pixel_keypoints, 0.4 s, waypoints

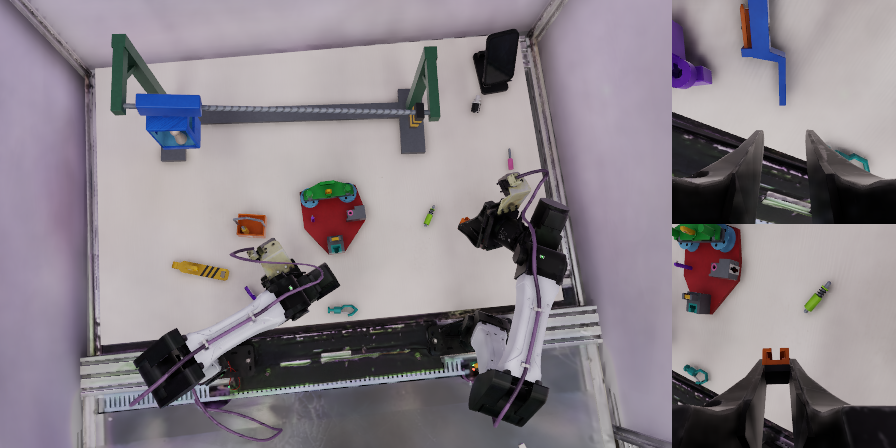R 281 1 1230, -54 -44 71, 83 -17 53, 18. L -95 159 1307, -17 -12 98, 84 -53 9, 30. Camera 1391, 1 -19 -98

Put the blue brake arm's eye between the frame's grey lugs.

R673541500627501504633499496 L475646541467598527451613527
